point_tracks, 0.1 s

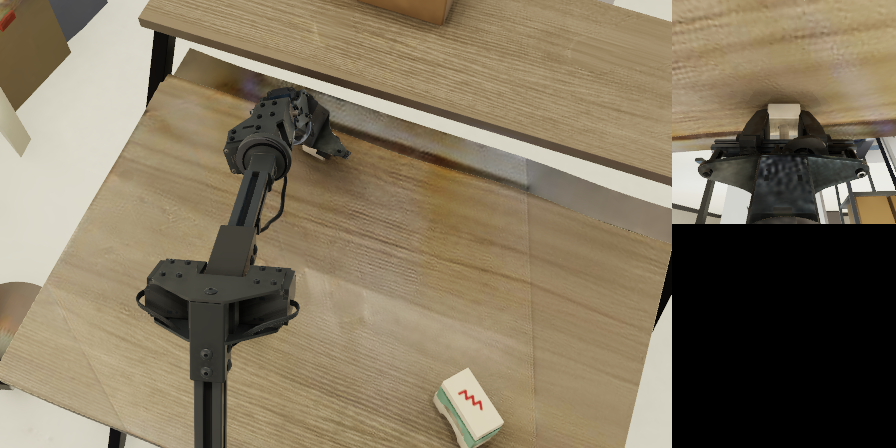R -23 -96 977, 23 5 97, -86 -45 23, 29. Camera 847, 0 -45 -89
0: (286.4, 123.9, 0.860)
1: (334.6, 150.7, 0.971)
2: (298.2, 132.4, 0.983)

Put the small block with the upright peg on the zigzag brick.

0: (286.4, 124.0, 0.860)
1: (329.7, 148.2, 0.973)
2: (303.1, 134.9, 0.981)
